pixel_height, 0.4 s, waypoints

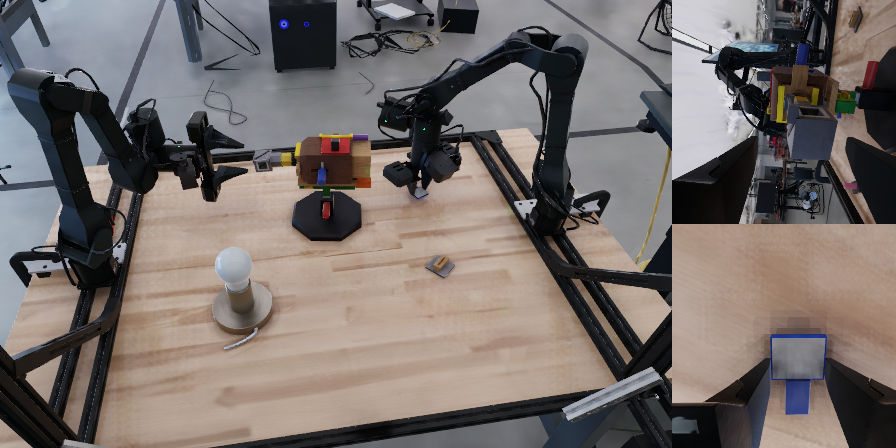R 194 703 869, 0 100 0, -83 0 -55, 33. L -197 562 792, 100 -1 -3, 1 100 -6, 55. Camera 726, 0 69 73, 100 0 0

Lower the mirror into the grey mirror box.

R419184046504497503467 L235160171485494502501
